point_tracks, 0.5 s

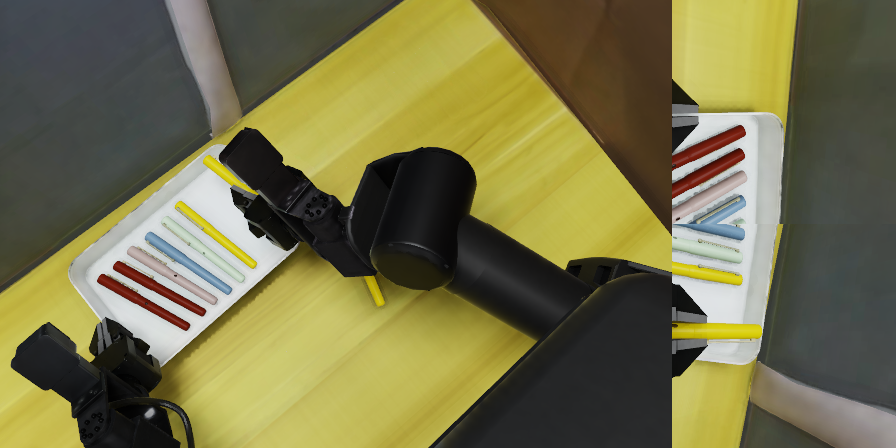R -112 -43 806, -57 -26 78, 62 -76 19, 12. L -283 136 794, -39 -39 83, 75 -66 4, 2. Camera 857, 0 -22 -98
0: (296.9, 213.0, 0.712)
1: (239.8, 199.3, 0.803)
2: (256.0, 180.3, 0.809)
10: (119.8, 391.5, 0.694)
11: (116.6, 326.7, 0.794)
12: (102.9, 338.7, 0.794)

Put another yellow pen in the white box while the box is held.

0: (271.5, 252.8, 0.751)
1: (225.8, 227.1, 0.844)
2: (236.7, 216.8, 0.848)
10: (119.8, 391.5, 0.694)
11: (115.9, 327.3, 0.794)
12: (103.7, 338.0, 0.794)
